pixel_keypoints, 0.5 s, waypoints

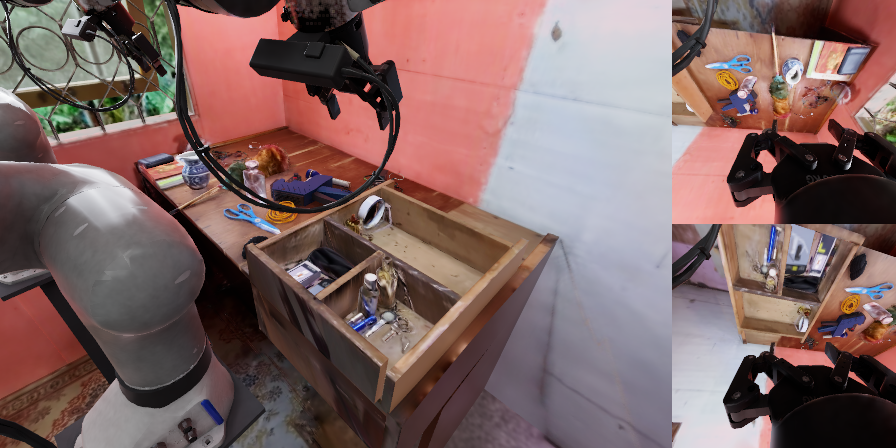R 38 -164 521, 27 51 82, -81 -34 48, 87. L -483 -406 880, 29 55 78, -75 -37 54, 88. Camera 538, 1 -82 -57

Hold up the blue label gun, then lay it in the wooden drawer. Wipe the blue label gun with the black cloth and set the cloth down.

R508266630546362633493353591 L300228477322294476343302477
